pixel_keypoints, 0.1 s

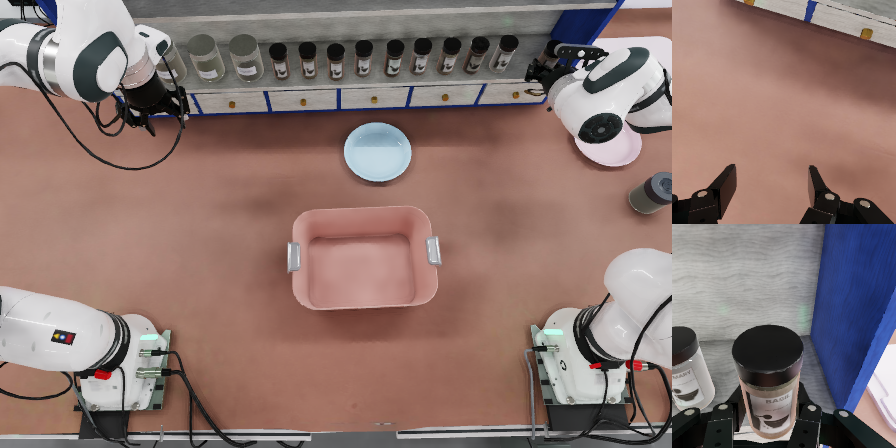R 521 -398 1055, 8 -64 77, 100 7 -4, 43. L -372 -214 933, 0 37 93, 95 -28 11, 63. Camera 1045, -1 -35 -94

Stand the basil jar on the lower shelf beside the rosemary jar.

R715273528694247525703247527 L284300493329345494291360495
